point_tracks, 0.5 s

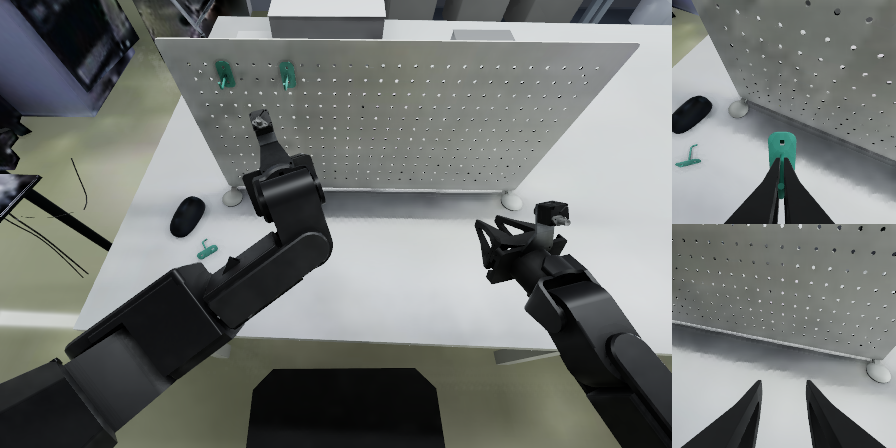R 257 1 497, -22 -61 76, 97 -20 11, 34. L -100 -82 517, -27 -30 92, 93 -34 16, 3. Base. Camera 622, 0 -50 -86
0: (544.0, 278.8, 0.406)
1: (475.4, 227.8, 0.494)
2: (505.0, 221.3, 0.500)
10: (286.2, 190.2, 0.407)
11: (284.3, 174.5, 0.518)
12: (271.8, 178.7, 0.515)
base: (0.000, 0.000, 0.000)

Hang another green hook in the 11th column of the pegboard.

0: (543.4, 279.6, 0.406)
1: (474.8, 228.5, 0.494)
2: (504.2, 222.0, 0.500)
10: (330.6, 177.0, 0.376)
11: (319.2, 131.5, 0.460)
12: (306.5, 134.3, 0.458)
